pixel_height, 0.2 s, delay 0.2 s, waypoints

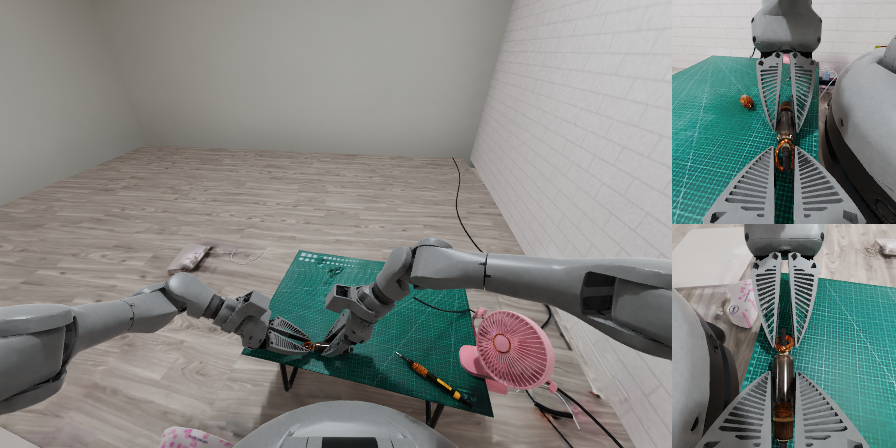R -18 664 428, -51 86 2, 5 0 100, 28. L -82 665 433, 83 56 -3, -4 0 -100, 24. Base. Camera 691, 0 54 84, 100 -1 0

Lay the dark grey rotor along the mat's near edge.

R328348024500500500514 L304345026500501500517 B500500500
